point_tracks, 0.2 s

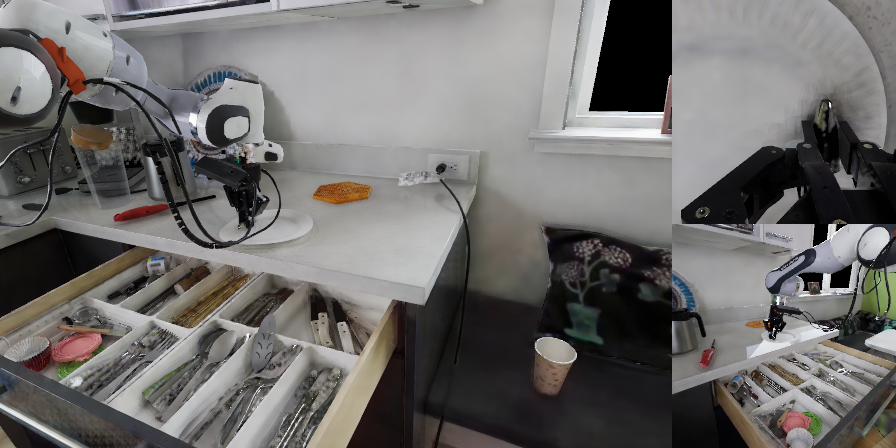R -227 -7 1020, -9 87 49, -81 -34 47, 21. Camera 402, -6 -92 -39
0: (245.4, 177.4, 0.961)
1: (252.3, 224.0, 1.010)
2: (240.6, 218.5, 1.029)

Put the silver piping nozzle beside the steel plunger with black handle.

0: (243.0, 158.5, 0.944)
1: (247.0, 205.5, 0.997)
2: (241.3, 202.9, 1.007)
